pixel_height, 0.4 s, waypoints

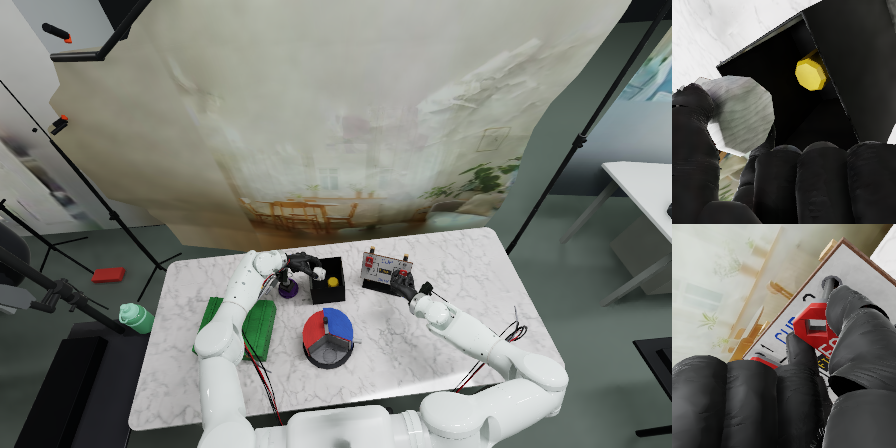R 224 1089 614, 26 46 85, 95 2 -30, 26, tips 4 -116 200, 3 -157 198, -9 -122 125, 3 -126 100, 12 -120 79. L -112 1096 620, 77 48 -42, 13 53 84, 44, tips -30 112 221, -23 165 202, -22 124 120, -8 125 110, 5 126 101. Camera 1296, -2 78 62, 100 3 0

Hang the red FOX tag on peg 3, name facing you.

R402273208500499501483t500500500i500499500 L316273185509499509486t500500500i500500500
